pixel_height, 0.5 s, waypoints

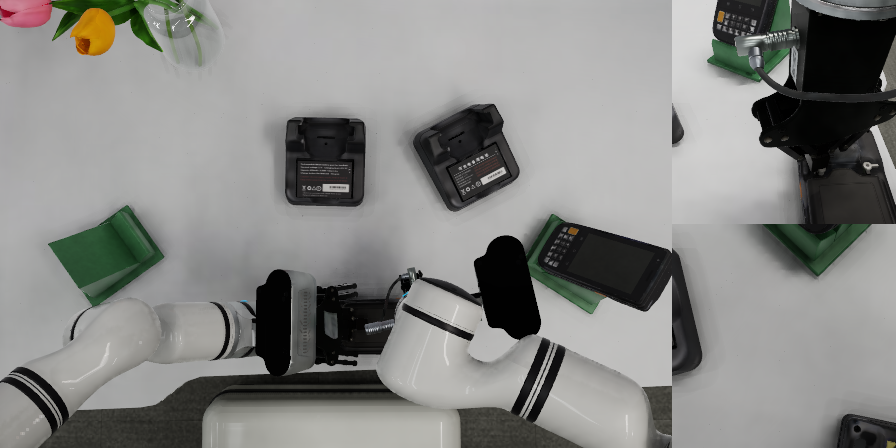R 103 843 -18, 8 100 3, 24 1 -97, 0. L 29 840 -36, 71 70 0, 0 0 -100, 0. Camera 878, 0 99 10, 100 0 0

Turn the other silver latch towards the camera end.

R416321045500564504500 L356325037500500501500
